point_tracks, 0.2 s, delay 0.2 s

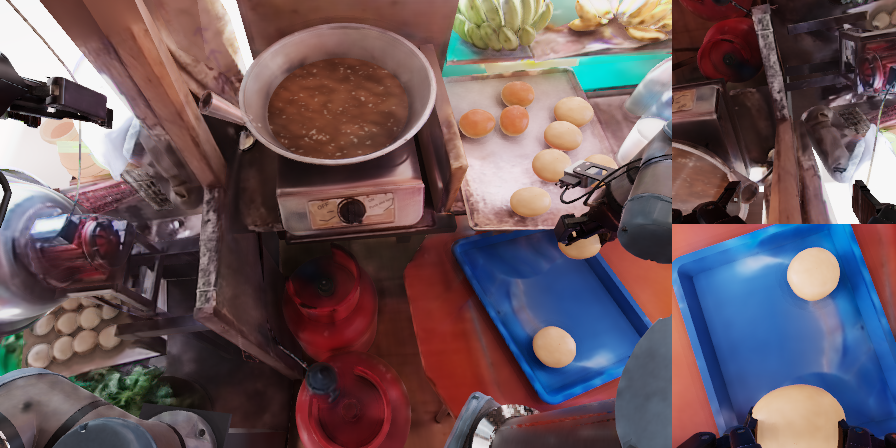R 455 36 728, 5 47 88, -100 4 3, 56. L -320 -129 476, 8 1 100, -100 -5 8, 88. Camera 842, -5 -47 -88
0: (616.6, 211.0, 0.622)
1: (599.8, 242.3, 0.727)
2: (558.4, 244.0, 0.729)
10: (-24.3, 82.6, 0.357)
11: (33.5, 117.6, 0.481)
12: (116.1, 119.9, 0.472)

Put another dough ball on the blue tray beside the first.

0: (569.8, 291.0, 0.668)
1: (560.5, 310.2, 0.771)
2: (521.3, 309.9, 0.776)
